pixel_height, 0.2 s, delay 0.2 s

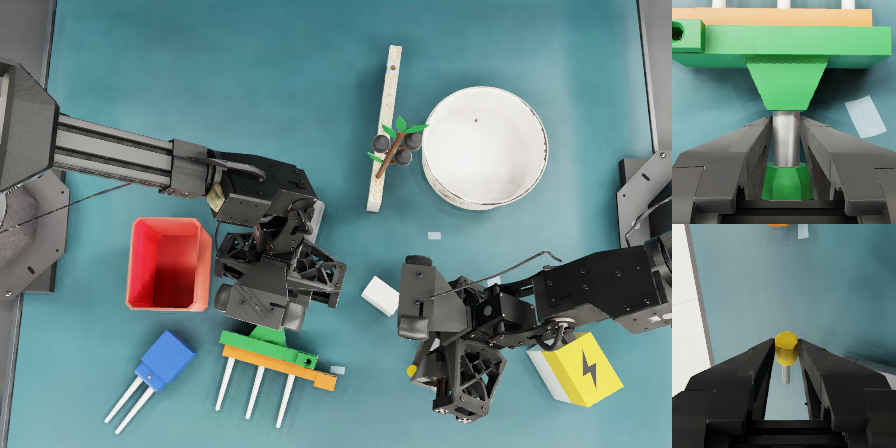R 96 715 -26, -51 80 -32, 17 45 88, 14. L -77 769 49, -15 84 -52, -96 -1 26, 15. Camera 791, 0 98 20, 100 0 0

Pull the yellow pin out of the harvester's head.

R451388069508494463487 L277307022500500500490
